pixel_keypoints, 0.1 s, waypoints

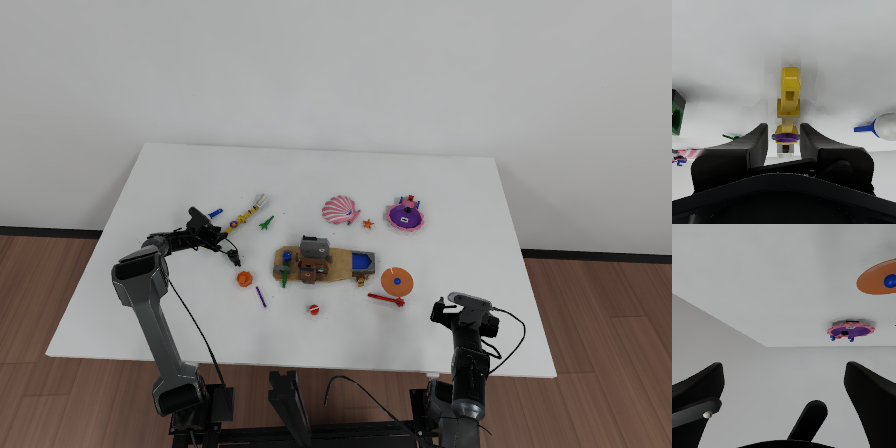R 318 210 932, 25 -30 92, -96 -23 18, 98. L -378 29 1216, 49 -12 86, -76 -54 36, 26. Camera 1053, 3 -57 -82

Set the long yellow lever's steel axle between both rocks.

R628665501652635499601614502 L356520504383507502390517505
